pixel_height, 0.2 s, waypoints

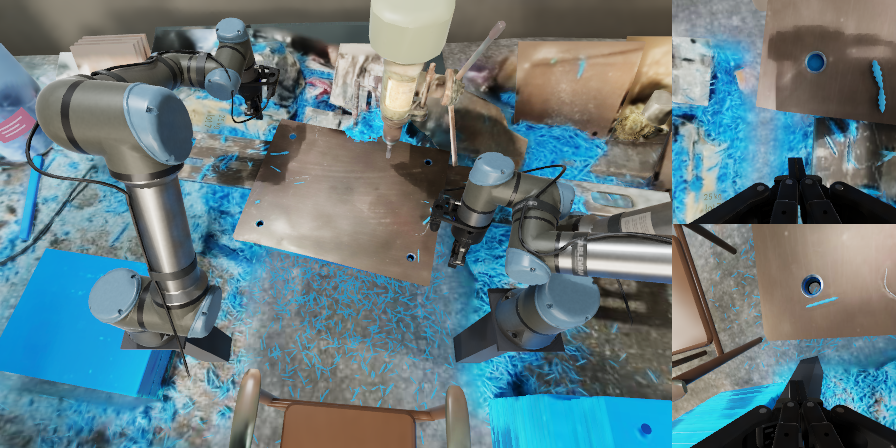R 278 925 350, -7 96 -28, 33 28 90, 1. L -265 925 852, 3 100 2, -12 3 -99, 1. Camera 1005, -2 89 45, 100 2 0

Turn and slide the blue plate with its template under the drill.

R446273054495491499499 L266118055498513503499
